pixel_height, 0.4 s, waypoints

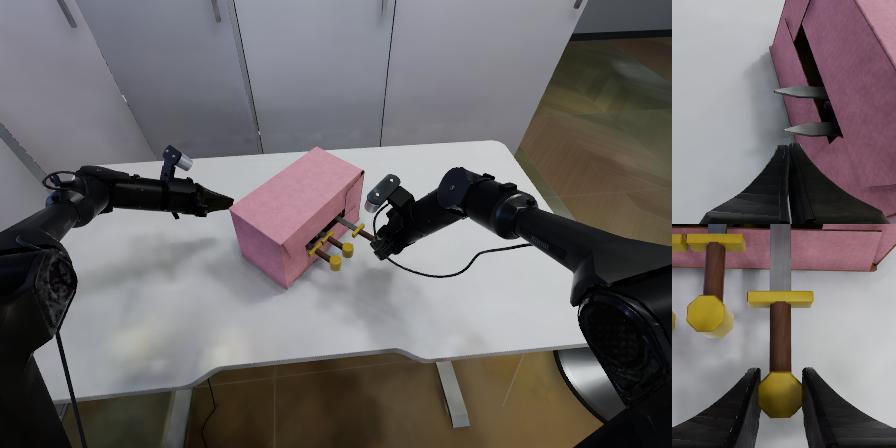R 85 522 409, -42 86 31, 61 2 79, 22. L -225 502 494, 74 55 39, 61 -29 -74, 0. Camera 607, 0 76 65, 100 0 0

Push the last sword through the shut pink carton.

R380240080501501499478 L225202105
